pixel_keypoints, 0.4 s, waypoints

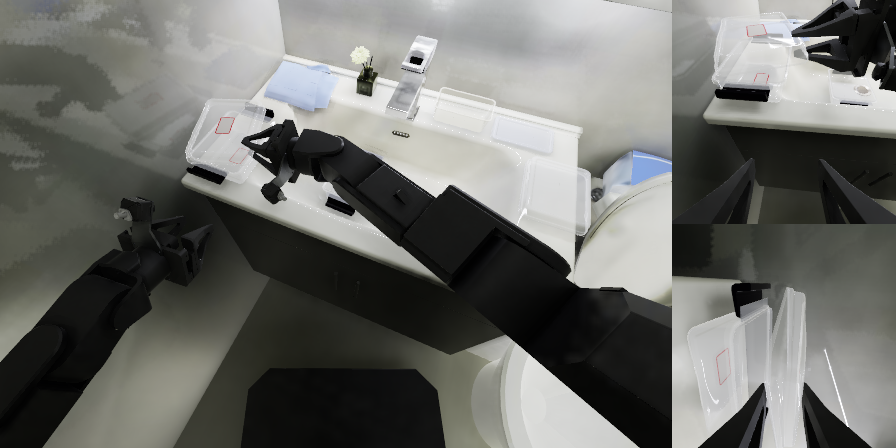R -160 -146 564, -93 -21 30, -16 -50 -85, 26. L -235 5 496, 28 -54 79, 95 27 -15, 49. Base. Camera 510, 0 -50 -86

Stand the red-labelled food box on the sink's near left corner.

R480409552427401526424390568 L302578500379514500340495501 B500500500
